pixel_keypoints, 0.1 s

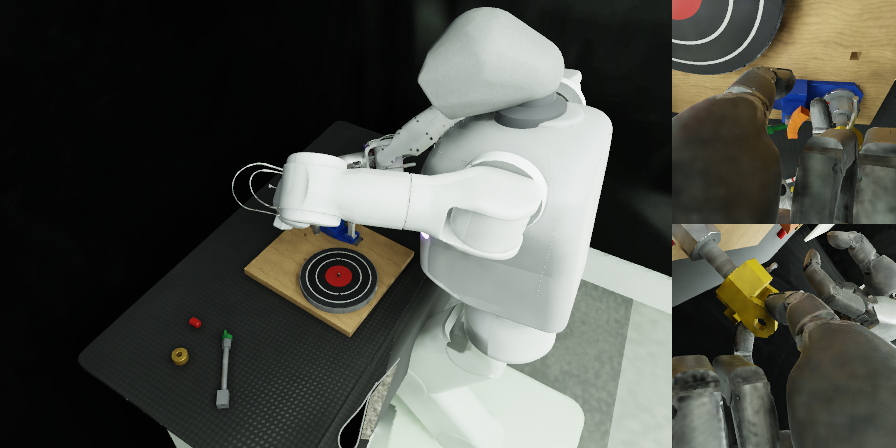R -36 -85 1432, -52 84 -13, 80 43 -42, 20, tips -41 -82 194, -38 -109 194, -21 -77 97, -3 -80 91, 17 -87 79. L -58 5 1352, -1 70 71, -17 -70 69, 24, tips -43 84 194, -41 113 193, -20 80 101, 0 82 92, 19 85 84. Camera 1086, 1 -70 -71

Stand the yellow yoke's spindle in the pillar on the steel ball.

R509405502485455499490459505t500500500 L478453500477492502479514498t500501500i500499500
